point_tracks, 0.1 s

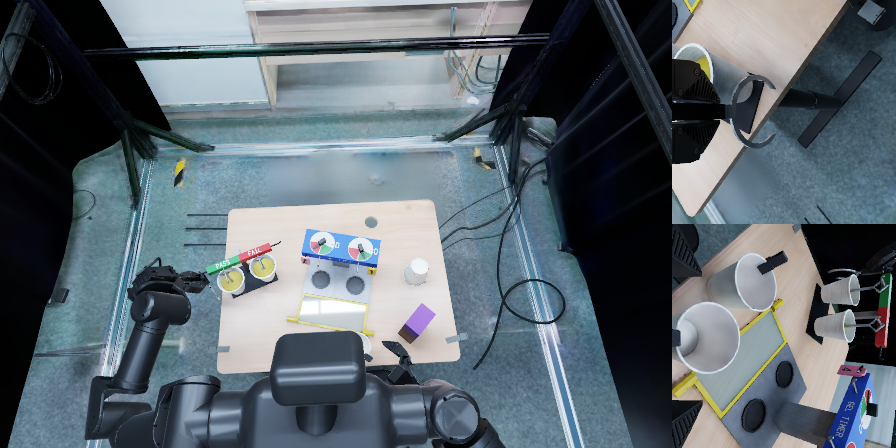R 94 391 1189, -58 -27 77, 70 -66 29, 107. L -429 183 1267, 34 9 94, -68 -66 31, 16. Camera 1379, -1 -42 -91
0: (395.6, 377.9, 1.097)
1: (353.1, 371.3, 1.171)
2: (381.7, 339.4, 1.208)
10: (173.7, 283.3, 1.155)
11: (197.7, 277.6, 1.273)
12: (204.3, 285.6, 1.261)

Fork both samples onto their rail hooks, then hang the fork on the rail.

0: (395.6, 378.0, 1.097)
1: (353.2, 371.3, 1.171)
2: (381.6, 339.5, 1.208)
10: (174.1, 283.9, 1.156)
11: (199.7, 279.4, 1.271)
12: (203.3, 283.9, 1.265)
